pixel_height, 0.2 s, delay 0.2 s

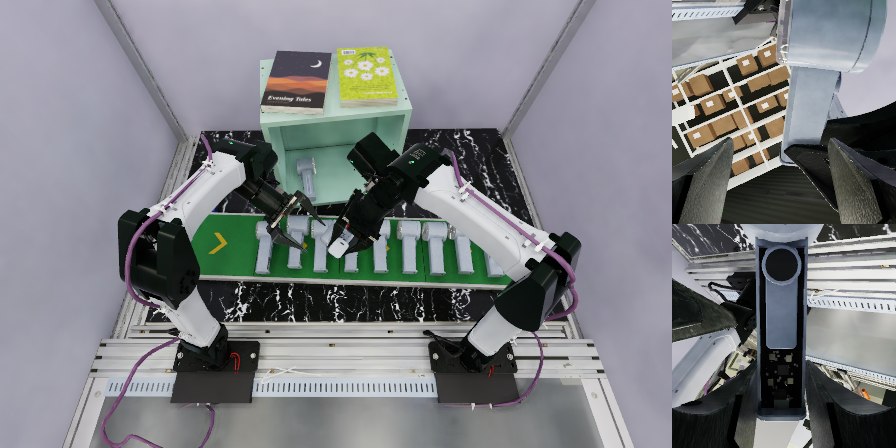R -3 600 302, -50 86 -8, 79 42 -44, 30. L -62 615 334, 73 60 -32, 62 -40 67, 65. Camera 853, -1 86 51, 100 1 0

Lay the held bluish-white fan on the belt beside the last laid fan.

R335254256489499502470 L311236245496500498501
